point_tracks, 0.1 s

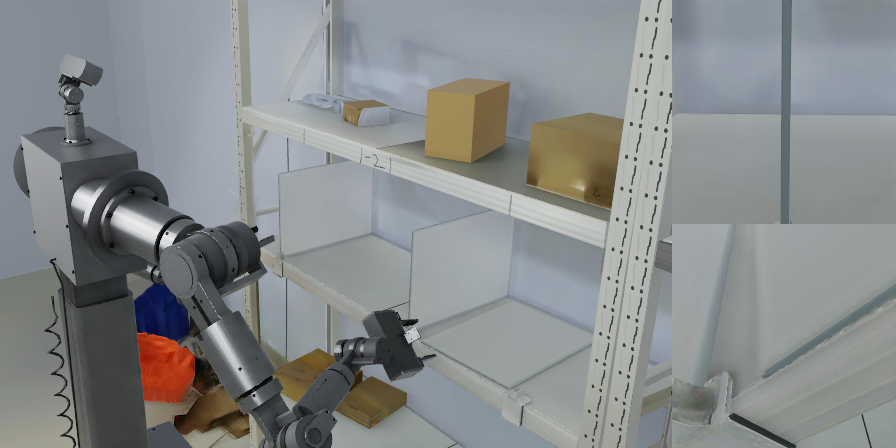R 218 294 1879, 66 2 75, 40 83 -38, 92. L -240 34 2403, 79 -37 49, 59 28 -75, 96. Base. Camera 961, 0 -94 -34
0: (393.2, 344.4, 1.789)
1: (412.0, 320.2, 1.900)
2: (431.8, 359.6, 1.858)
10: (230.4, 249.0, 2.345)
11: (271.6, 239.9, 2.359)
12: (253.1, 229.6, 2.447)
base: (0.000, 0.000, 0.000)

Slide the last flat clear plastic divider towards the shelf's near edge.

0: (395.8, 350.1, 1.783)
1: (415.3, 323.5, 1.892)
2: (433.5, 364.7, 1.855)
10: (230.4, 249.0, 2.345)
11: (271.7, 240.0, 2.359)
12: (253.2, 229.6, 2.447)
base: (0.000, 0.000, 0.001)
